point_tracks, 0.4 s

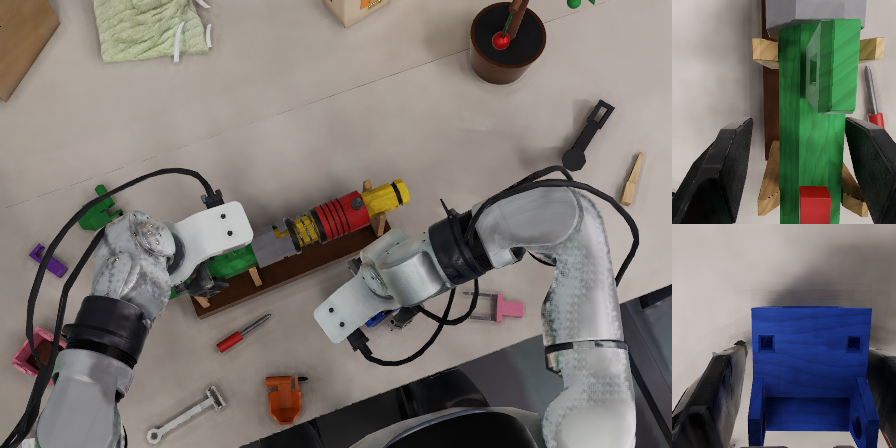R 60 94 939, -1 32 95, -59 -77 25, 60. L -142 48 880, 30 15 94, 39 88 -27, 50. Camera 940, 0 -30 -96
0: (392.2, 275.4, 0.825)
1: (403.5, 325.4, 0.929)
2: (365.1, 274.6, 0.949)
10: (161.7, 253.2, 0.767)
11: (225.4, 291.9, 0.870)
12: (204.4, 238.5, 0.889)

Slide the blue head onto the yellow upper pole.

0: (392.3, 275.4, 0.825)
1: (388.7, 305.4, 0.937)
2: (379.2, 292.5, 0.942)
10: (161.4, 253.3, 0.767)
11: (217.6, 273.1, 0.877)
12: (211.6, 257.8, 0.883)
